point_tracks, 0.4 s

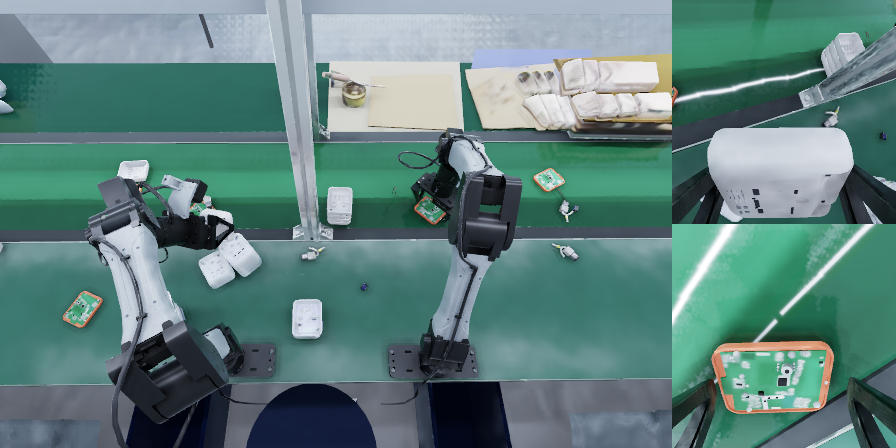R 273 -46 987, -2 51 86, 71 62 -35, 93. L -262 3 756, 44 -10 89, 90 13 -42, 78. Camera 866, 1 -47 -88
0: (445.6, 181.6, 0.884)
1: (417.3, 195.8, 1.007)
2: (449.6, 220.0, 0.968)
10: (165.6, 231.9, 0.649)
11: (231.6, 228.5, 0.736)
12: (197.6, 222.4, 0.777)

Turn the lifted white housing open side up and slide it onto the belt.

0: (450.1, 179.3, 0.815)
1: (413.4, 187.0, 0.934)
2: (445.5, 216.5, 0.915)
10: (194.3, 239.9, 0.633)
11: (261.8, 231.9, 0.703)
12: (231.9, 218.0, 0.750)
